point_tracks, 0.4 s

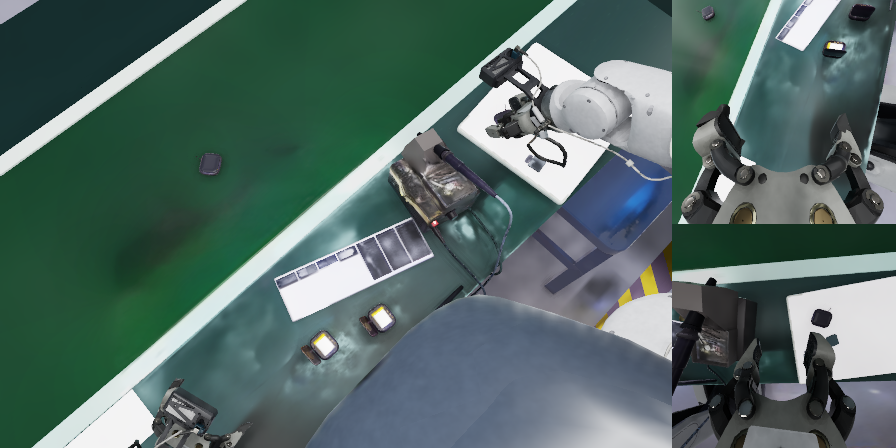R 309 -190 993, -32 -6 94, 77 -60 23, 63. L -198 290 874, 31 -51 80, 87 49 -3, 121. Camera 1017, 0 -34 -94
0: (547.3, 112.6, 0.880)
1: (486.7, 134.2, 0.984)
2: (517.8, 109.4, 1.003)
10: (174.2, 465.4, 0.778)
11: (252.1, 422.6, 0.872)
12: (177.6, 379.9, 0.876)

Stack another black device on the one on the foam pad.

0: (548.3, 110.5, 0.835)
1: (484.0, 137.6, 0.937)
2: (512.6, 107.5, 0.958)
10: (176.2, 460.1, 0.783)
11: (254.4, 419.3, 0.875)
12: (181.4, 374.9, 0.880)
